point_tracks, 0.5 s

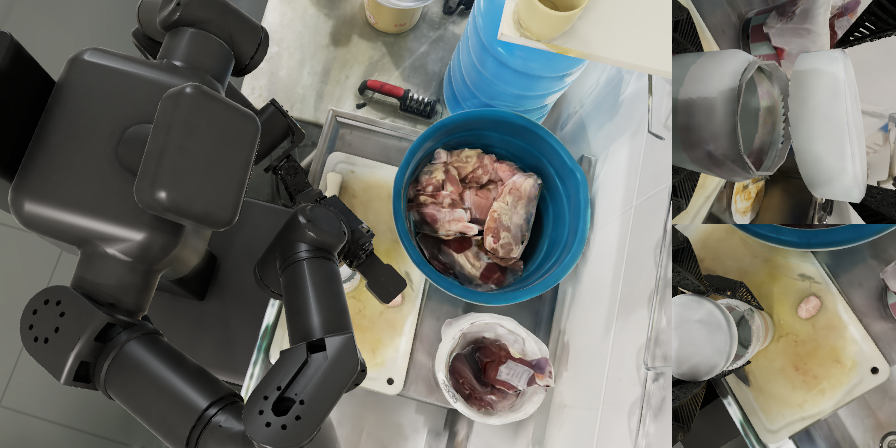R 4 68 1103, 0 26 97, -73 66 -18, 76. L 24 121 1217, 46 88 12, -87 47 -13, 79. Camera 1314, 0 -25 -97
0: (338.5, 246.8, 0.987)
1: (357.2, 243.7, 1.112)
2: (318.6, 279.4, 1.095)
10: (320.4, 231.6, 1.203)
11: (326.5, 296.3, 1.211)
12: (369.4, 272.4, 1.223)

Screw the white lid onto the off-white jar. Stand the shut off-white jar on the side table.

0: (338.2, 244.5, 0.990)
1: (353.2, 244.8, 1.113)
2: (323.0, 273.6, 1.099)
10: (320.2, 231.6, 1.203)
11: (331.2, 293.7, 1.212)
12: (364.6, 275.0, 1.222)
